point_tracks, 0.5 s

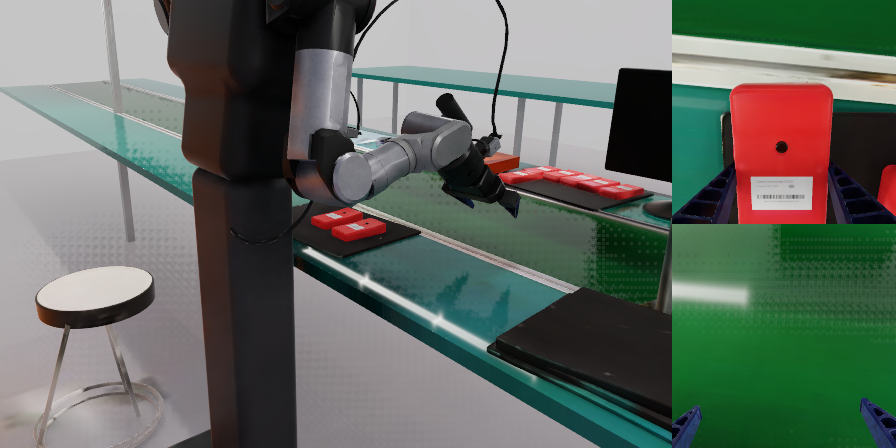R 339 -32 1307, 56 40 72, 71 22 -67, 103. L -13 -102 1601, 16 88 44, 67 23 -70, 61. Camera 474, 0 -95 -32
0: (470.6, 183.8, 1.221)
1: (468.5, 203.4, 1.349)
2: (519.0, 214.9, 1.266)
10: (323.2, 142.6, 1.548)
11: (341.3, 188.2, 1.573)
12: (320.9, 182.5, 1.629)

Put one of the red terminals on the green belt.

10: (337.8, 137.8, 1.605)
11: (350.1, 180.6, 1.643)
12: (340.6, 177.8, 1.672)
